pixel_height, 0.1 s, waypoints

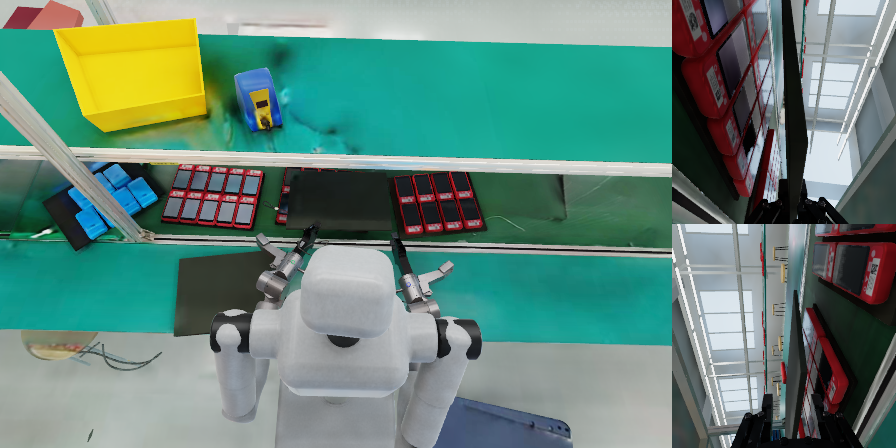R 201 1138 549, -24 13 96, 3 99 -12, 35. L -43 1160 609, 48 14 87, 1 -99 15, 6. Camera 1263, 1 88 47, 100 -1 0

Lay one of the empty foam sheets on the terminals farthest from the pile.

R381235116498500504501 L333222107501499499494
